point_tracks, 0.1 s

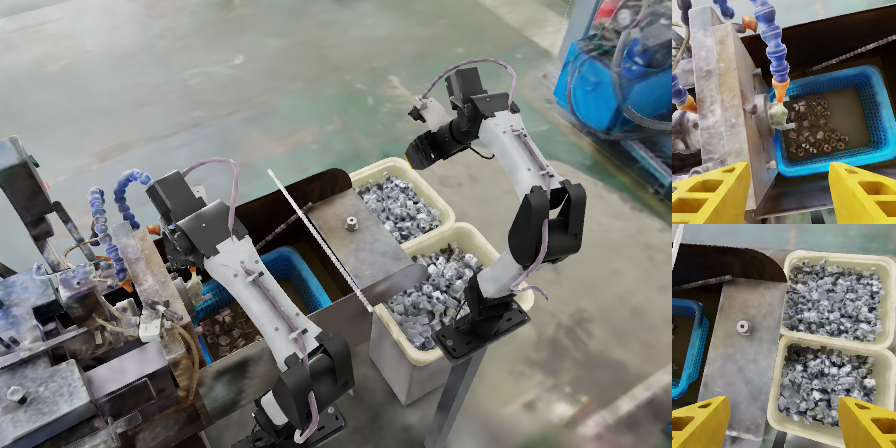R 187 -150 1222, -41 21 89, 77 -44 46, 60. L -240 40 992, -25 11 96, 94 -23 27, 43. Camera 1105, 1 -64 -77
0: (457.4, 133.5, 1.115)
1: (410.4, 160.7, 1.203)
2: (436.6, 146.5, 1.240)
10: (198.9, 242.0, 0.876)
11: (215.4, 243.0, 1.000)
12: (178.8, 251.7, 0.983)

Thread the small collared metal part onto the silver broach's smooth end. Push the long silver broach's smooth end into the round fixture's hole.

0: (454.2, 143.4, 1.140)
1: (404.5, 169.0, 1.217)
2: (426.4, 153.6, 1.261)
10: (210.2, 247.5, 0.885)
11: (228.3, 243.8, 1.009)
12: (191.9, 247.3, 0.996)
